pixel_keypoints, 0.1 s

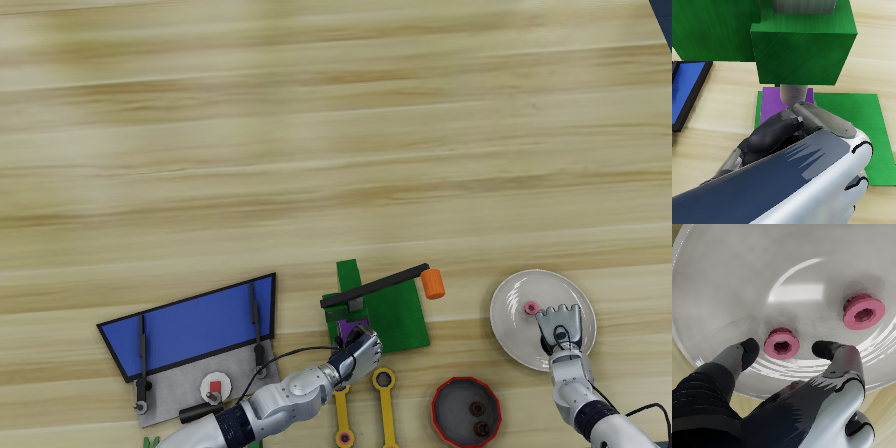R 394 198 1006, 36 32 88, -8 -93 37, 37, tips 14 70 137, 14 119 135, -1 78 86, -15 79 84, -29 84 78. L 31 191 939, -12 -37 92, 98 -19 5, 45, tips -8 71 135, -11 130 133, 4 82 83, 18 84 81, 32 88 73. Camera 1030, -2 -43 -90

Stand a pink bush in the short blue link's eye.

R713649506718686506712643504 L531737505524668503513671506t500500500i500500500
